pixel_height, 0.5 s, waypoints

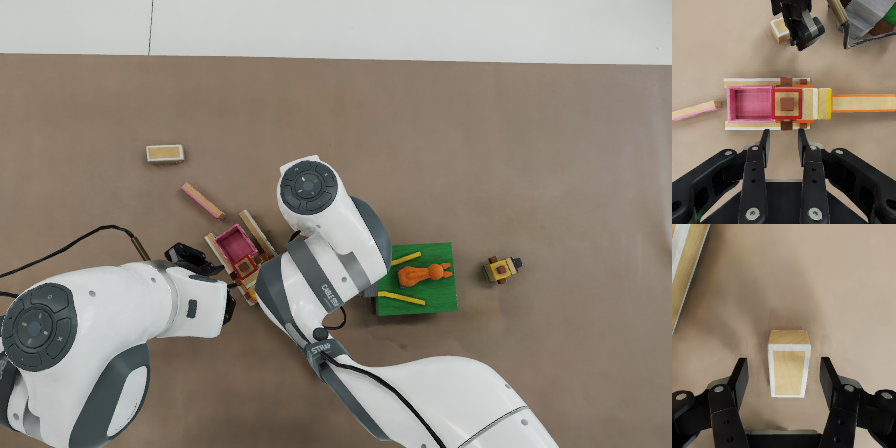R -12 835 113, 1 100 -1, 43 1 90, 61. L -167 703 15, 22 97 13, 57 -1 -82, 33. Camera 864, 2 99 15, 100 -2 0

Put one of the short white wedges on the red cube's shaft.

R317227020502499501499 L227280147502499500501
